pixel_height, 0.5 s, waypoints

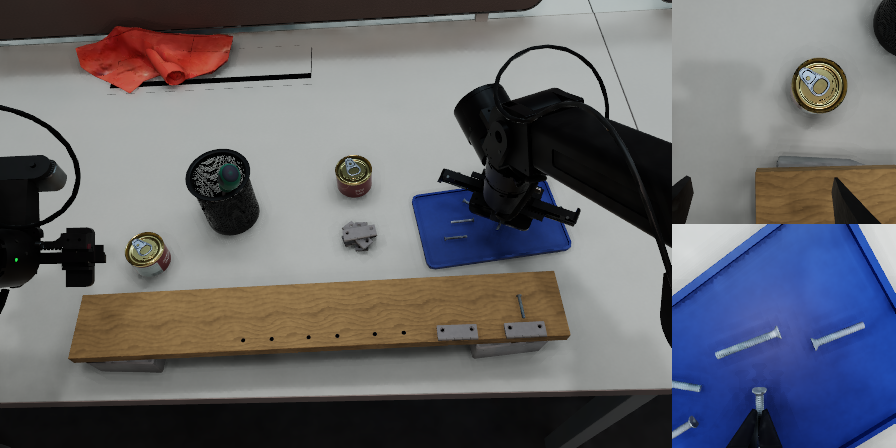R 184 664 414, 14 97 20, 88 -3 -47, 3. L -352 548 307, 1 88 48, 100 -1 -2, 66. Camera 691, -6 85 53, 100 7 0

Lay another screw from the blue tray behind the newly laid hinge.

R501211037503500501497 L061259143500500500501
